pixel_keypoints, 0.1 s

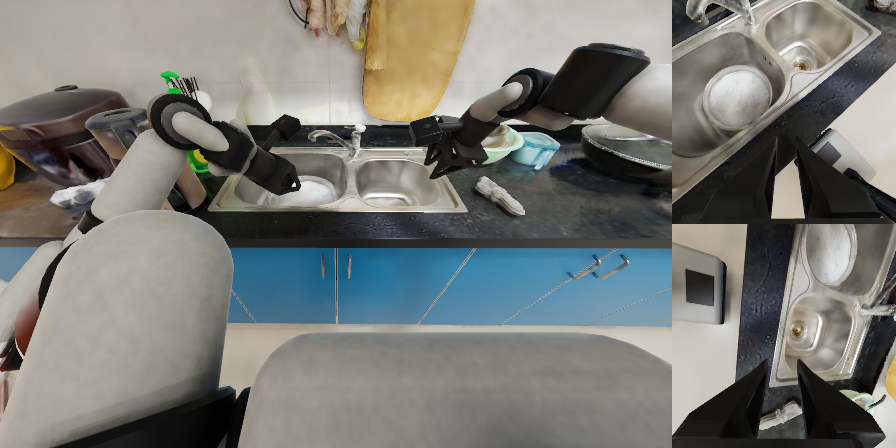R 211 -122 468, -26 43 86, -16 -90 40, 35. L -97 -90 485, 43 17 89, 76 46 -46, 22. Base. Camera 420, -1 -70 -72

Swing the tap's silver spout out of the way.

R641349500599431503592405497 L417407500465447497450435503 B510499500
